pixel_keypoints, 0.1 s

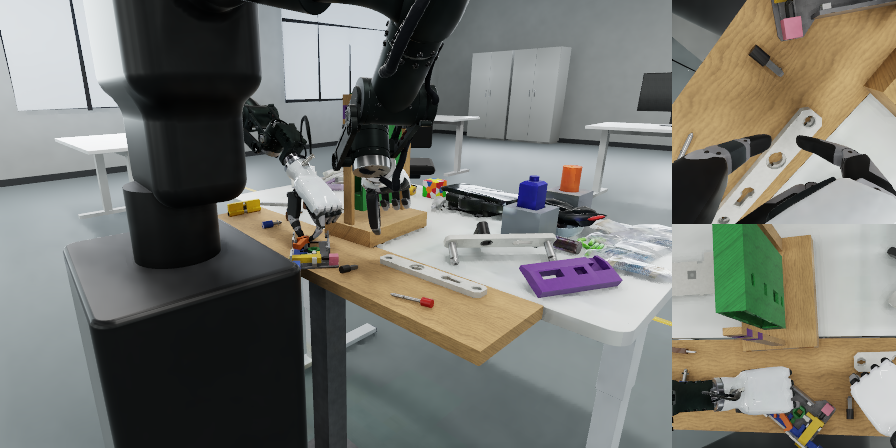R 79 10 822, 5 88 47, 13 -47 87, 20, tips -3 116 203, -4 157 209, -13 120 143, -34 125 145, -52 130 146. L -66 32 942, -18 98 10, 75 20 -63, 19, tips 11 116 205, 12 156 209, 20 120 144, 41 126 145, 59 131 145. Camera 348, -1 -95 -30

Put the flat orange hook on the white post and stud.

R541419500541516497542499503t500500500i500499500 L481442503473525508468521495t500500500i500500500
